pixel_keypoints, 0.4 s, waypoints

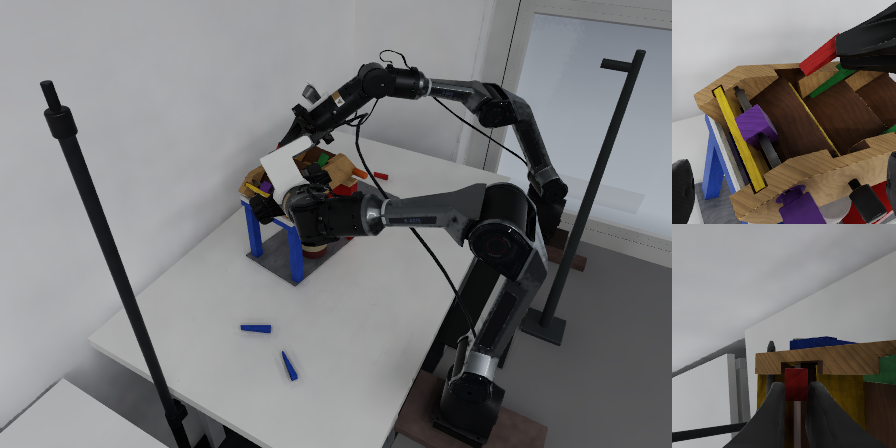R -99 -164 993, -80 56 23, 42 25 87, 9. L -97 -68 884, -30 -27 92, 86 -49 13, 88. Camera 775, 0 -78 -63

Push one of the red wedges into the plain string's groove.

R498334501449383505454388497 L463467500474424500422467499
